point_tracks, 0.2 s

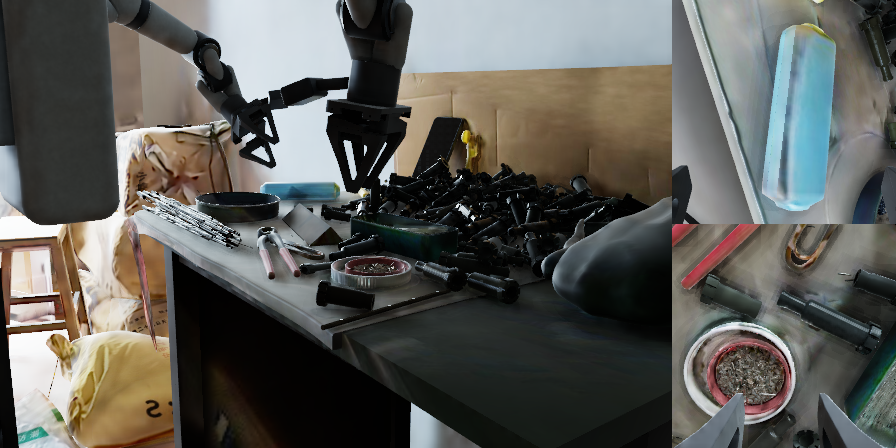R 28 -50 764, -13 96 26, 44 -18 88, 34. L -127 -144 1298, 64 73 -23, 15 -42 -90, 89. Camera 210, 0 -98 -20
0: (375.0, 76.2, 0.732)
1: (350.0, 183.6, 0.740)
2: (369.2, 178.0, 0.788)
10: (235.2, 109.5, 1.326)
11: (273.6, 136.4, 1.249)
12: (270.2, 165.0, 1.347)

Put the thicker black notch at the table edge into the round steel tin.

0: (368.5, 83.9, 0.704)
1: (346.8, 196.5, 0.709)
2: (364.4, 189.0, 0.759)
10: (235.1, 109.6, 1.326)
11: (273.6, 136.5, 1.249)
12: (270.2, 165.1, 1.347)
